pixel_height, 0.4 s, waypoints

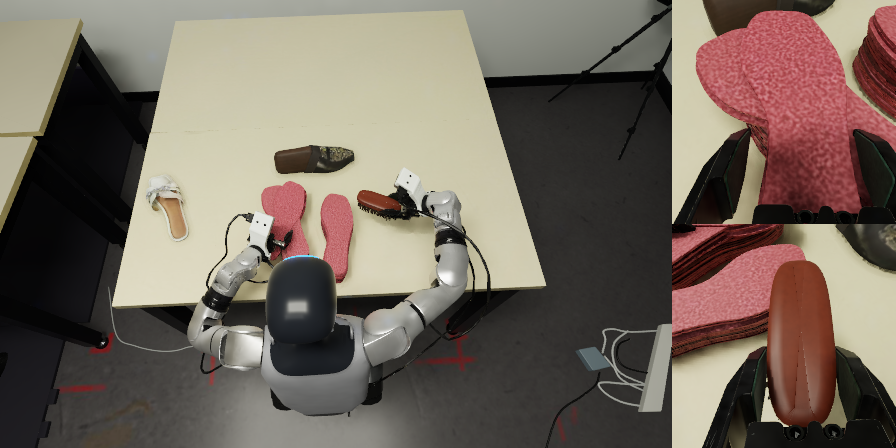R 122 891 513, -74 58 34, 42 1 91, 43. L -168 952 478, 33 46 82, 92 3 -39, 69. Camera 1031, -1 89 46, 100 1 0

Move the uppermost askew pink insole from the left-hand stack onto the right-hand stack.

R386205140499501500457 L279228078500501501502
